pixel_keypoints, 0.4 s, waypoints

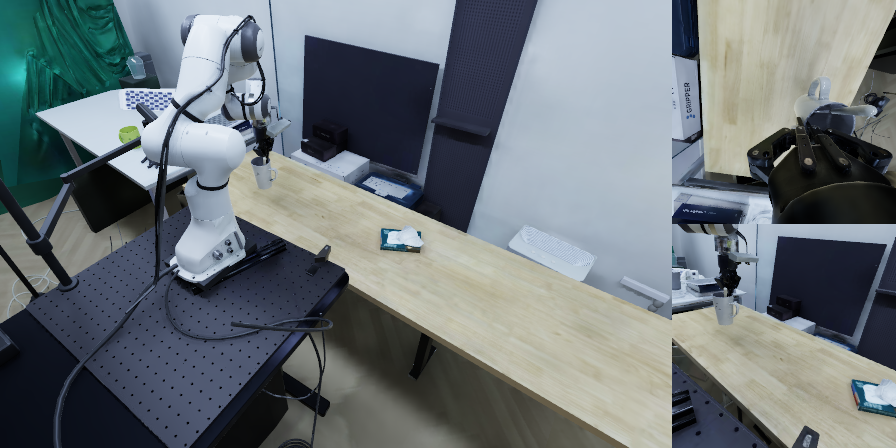R -309 -282 1612, 0 79 61, -42 55 -72, 6. Camera 996, 0 -77 -64

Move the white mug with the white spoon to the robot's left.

R428383542431418536430420542
